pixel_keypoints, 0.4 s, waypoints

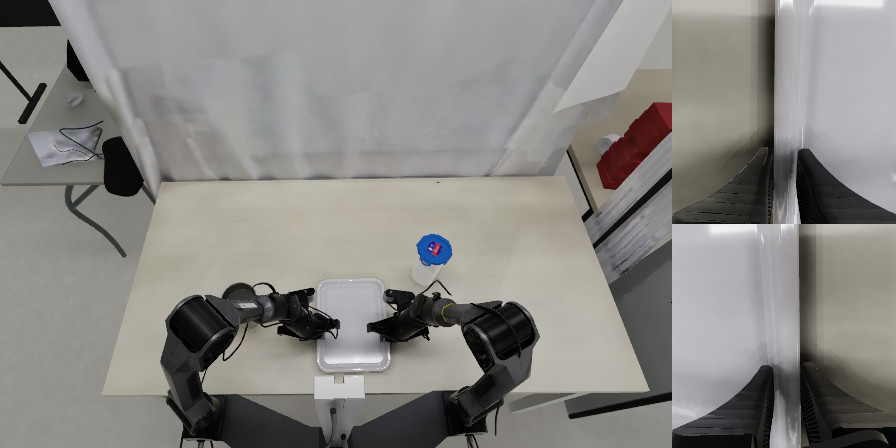R 136 301 1044, -31 51 80, 95 15 28, 15. L -48 297 1047, 32 51 80, 95 -18 -27, 13. Camera 1066, -2 -52 -85

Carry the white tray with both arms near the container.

R570647498542666497558668500 L465644497490663496475666500
